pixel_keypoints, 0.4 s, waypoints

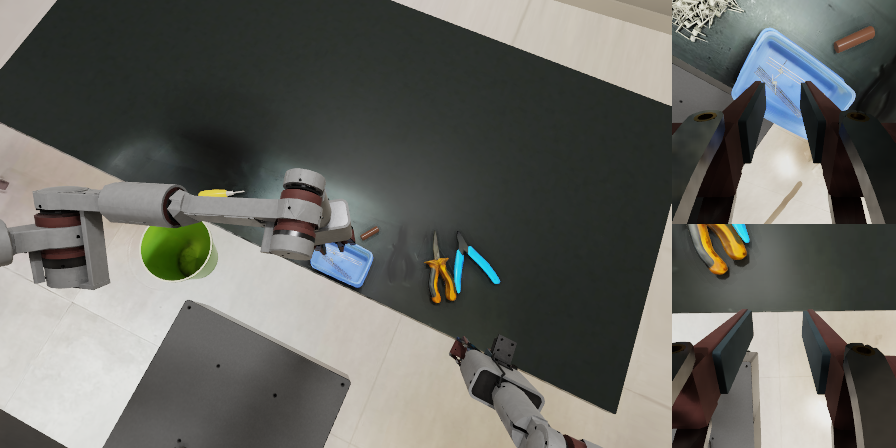R 237 214 690, 14 1 99, 90 43 -13, 36. L -7 42 757, 9 28 96, 99 -16 -4, 25. Camera 831, 0 -27 -96

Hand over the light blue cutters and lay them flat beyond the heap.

R656726500622675501655700500 L489397386518441401483475386
